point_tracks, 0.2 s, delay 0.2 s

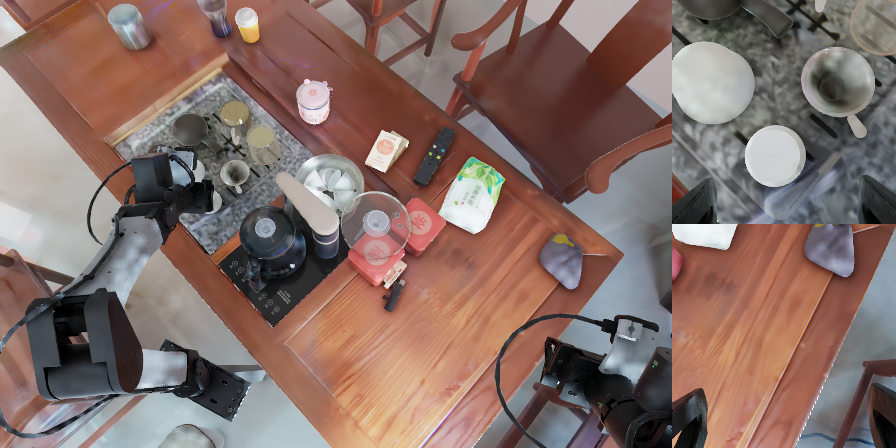R 363 193 589, 16 -24 96, 96 28 -9, 82. L -316 -80 881, 1 -31 95, 100 4 0, 69. Camera 896, 0 -34 -94
0: (621.6, 408.4, 0.474)
1: (544.6, 342.7, 0.594)
2: (613.7, 363.7, 0.585)
10: (173.1, 201.8, 0.767)
11: (214.6, 189.0, 0.881)
12: (174.6, 187.5, 0.881)

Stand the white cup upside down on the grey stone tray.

0: (621.5, 408.5, 0.474)
1: (544.2, 342.8, 0.594)
2: (613.9, 364.0, 0.585)
10: (177.9, 197.0, 0.682)
11: (225.5, 191.5, 0.798)
12: (181.3, 189.1, 0.801)
